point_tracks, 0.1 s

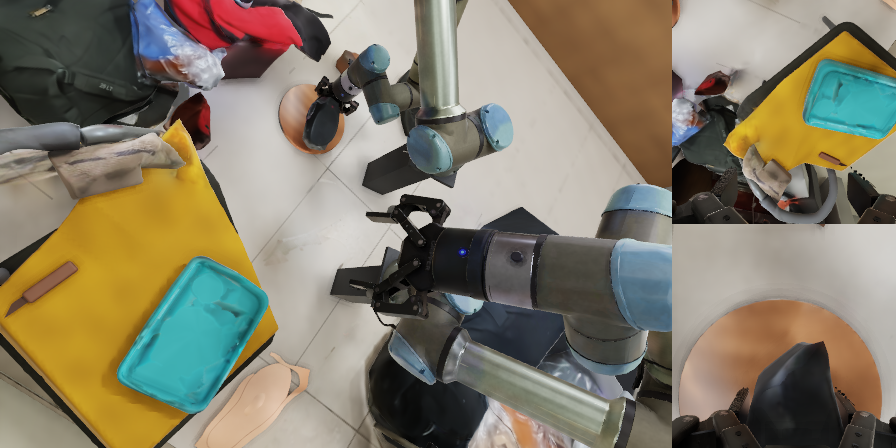R -29 -389 1347, -43 14 89, 79 54 30, 70. L 33 34 539, -80 -6 60, -26 93 -25, 88. Camera 1247, 43 -13 -89
0: (343.8, 90.0, 1.240)
1: (316.3, 97.1, 1.333)
2: (338.1, 114.1, 1.360)
10: (449.0, 260.1, 0.467)
11: (350.7, 289.3, 0.525)
12: (371.1, 211.8, 0.553)

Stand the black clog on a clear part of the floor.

0: (343.6, 89.8, 1.240)
1: (321.1, 100.3, 1.339)
2: (333.1, 110.0, 1.354)
